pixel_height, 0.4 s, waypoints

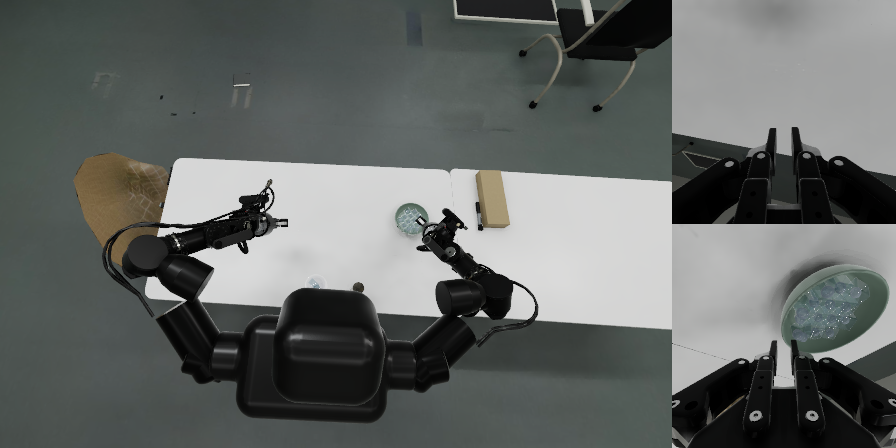R 375 1140 406, 18 86 47, -72 -21 66, 17. L -185 1036 383, 21 90 37, -98 21 5, 16. Camera 1212, 2 94 34, 100 -2 0

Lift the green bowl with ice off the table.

R425229037500499500499 L278223176500500500499
